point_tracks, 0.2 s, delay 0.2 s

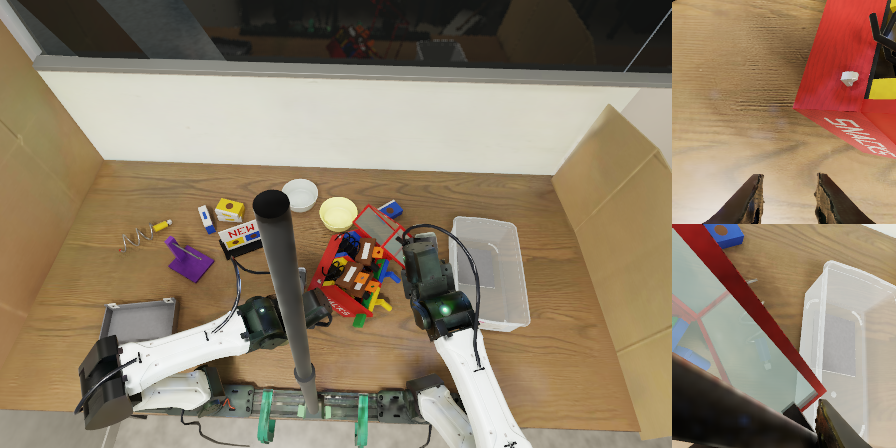R 212 100 831, 27 -20 94, 94 -17 -30, 31. L -88 186 879, 9 -8 99, 100 1 -9, 27. Camera 1008, 2 -54 -84
0: (428.1, 287.6, 0.718)
1: (418.4, 269.7, 0.839)
2: (441.4, 266.7, 0.824)
10: (288.4, 319.3, 0.760)
11: (308.8, 302.4, 0.877)
12: (289.5, 301.9, 0.881)

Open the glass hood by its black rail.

0: (424.9, 284.4, 0.712)
1: (412.1, 264.2, 0.831)
2: (434.5, 260.8, 0.819)
10: (289.0, 319.2, 0.755)
11: (310.2, 300.9, 0.871)
12: (291.1, 300.5, 0.876)
